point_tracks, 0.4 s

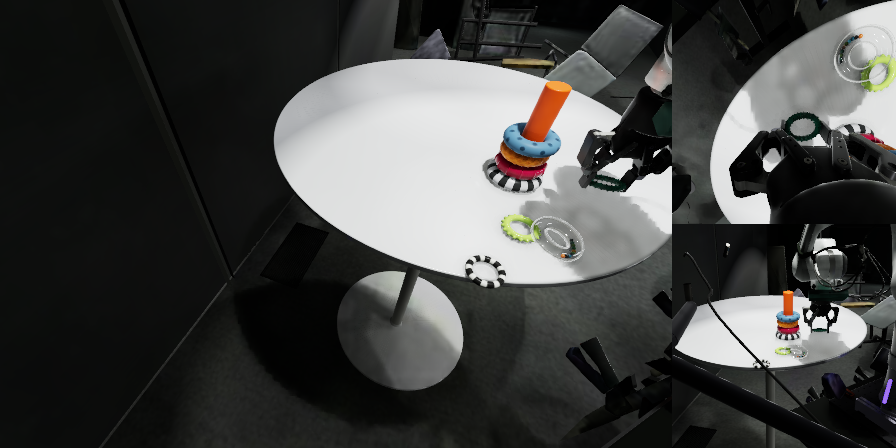R 480 -72 579, 0 69 73, -99 -12 10, 61. Camera 423, 1 -68 -73
0: (651.1, 122.8, 0.492)
1: (627.7, 186.2, 0.575)
2: (579.3, 181.5, 0.584)

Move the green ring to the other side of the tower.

0: (652.6, 133.4, 0.511)
1: (623.2, 192.4, 0.596)
2: (588.5, 189.1, 0.602)
